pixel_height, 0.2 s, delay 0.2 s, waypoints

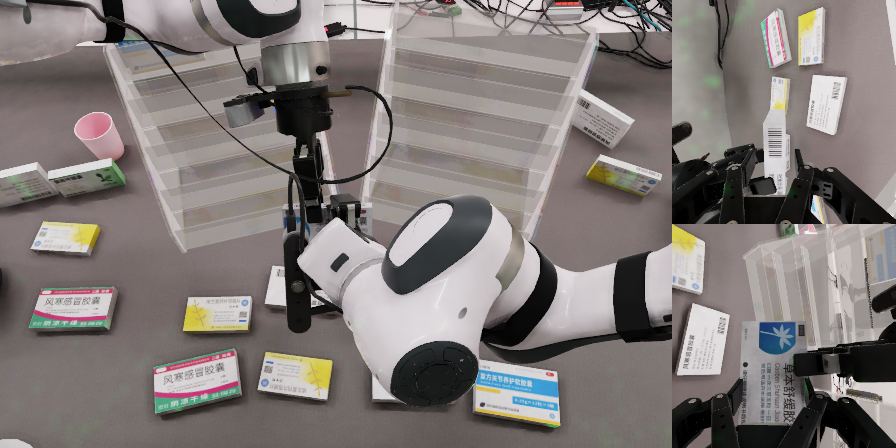R -23 598 348, -25 62 74, 0 -77 64, 69. L -50 578 371, 8 76 -64, 1 64 77, 51. Camera 799, -3 86 52, 100 4 0

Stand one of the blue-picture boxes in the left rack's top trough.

R335230204498500500501 L316210222500500500499
